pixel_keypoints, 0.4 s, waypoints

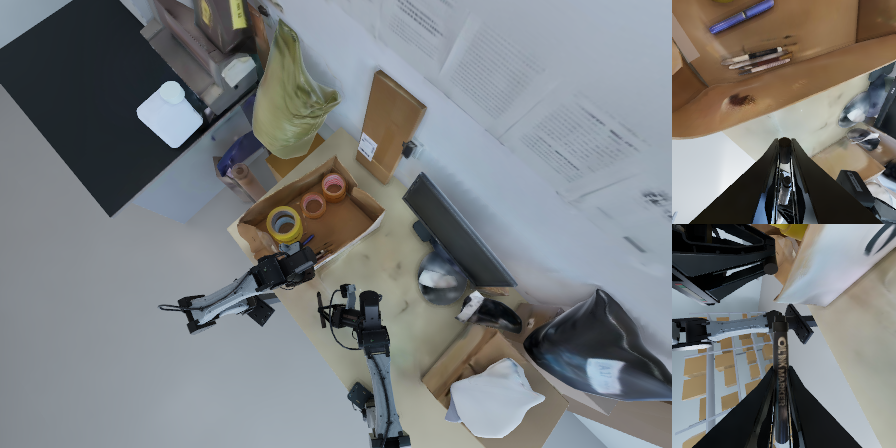R -43 281 967, -87 -10 48, 46 20 87, 13. L -89 167 997, 36 20 91, 88 -41 -26, 14. Camera 1235, 0 -21 -98

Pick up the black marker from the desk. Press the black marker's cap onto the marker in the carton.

R517635501482622503484622491 L452574489474574491469576488
